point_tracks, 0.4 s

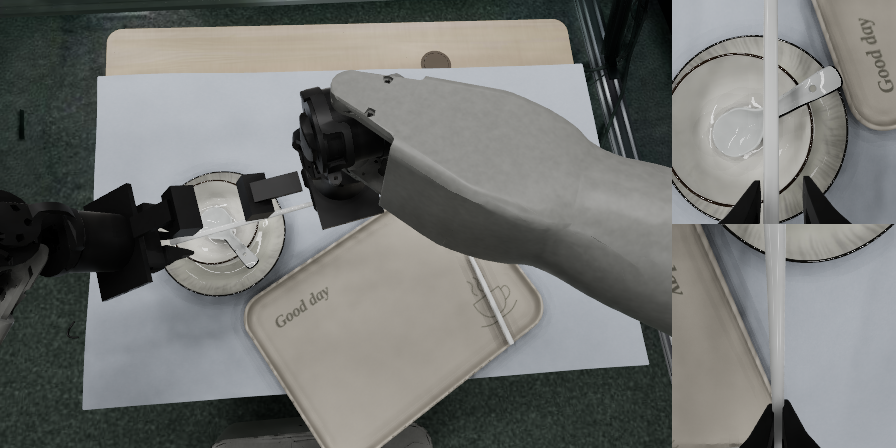R -2 -33 556, -6 21 98, -28 -94 18, 4. L -182 24 536, 42 6 90, 29 94 -20, 22. Camera 671, 7 -22 -97
0: (341.9, 163.4, 0.439)
1: (337.2, 206.2, 0.554)
2: (331.6, 187.7, 0.559)
10: (86.1, 241.8, 0.427)
11: (184.0, 261.7, 0.531)
12: (176.1, 227.8, 0.540)

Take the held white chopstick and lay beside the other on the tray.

0: (390.4, 154.9, 0.449)
1: (377.1, 197.8, 0.564)
2: (371.4, 183.1, 0.568)
10: (52.6, 250.1, 0.416)
11: (158.6, 268.4, 0.521)
12: (150.8, 233.2, 0.529)
